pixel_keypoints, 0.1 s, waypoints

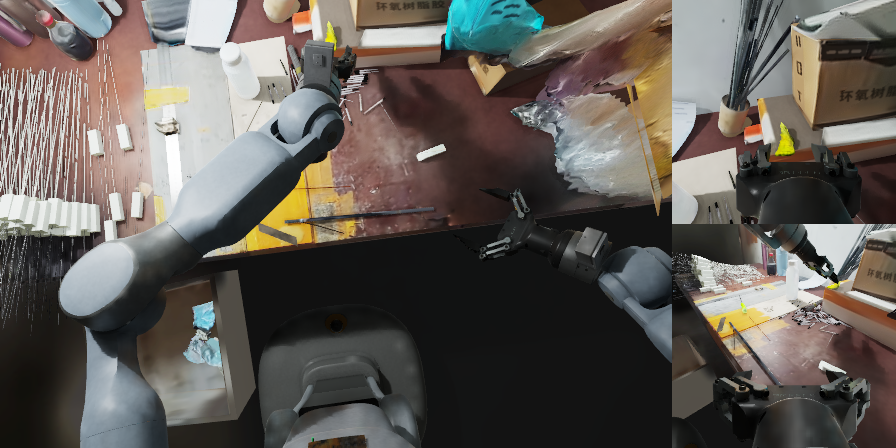R 255 -24 802, -72 -36 59, 50 -86 8, 103. L -8 -359 824, 10 -70 71, 99 13 -2, 59. Camera 1646, 1 -10 -100

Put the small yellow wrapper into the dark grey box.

R689517500613524499644440500 L487269515515236512475227512
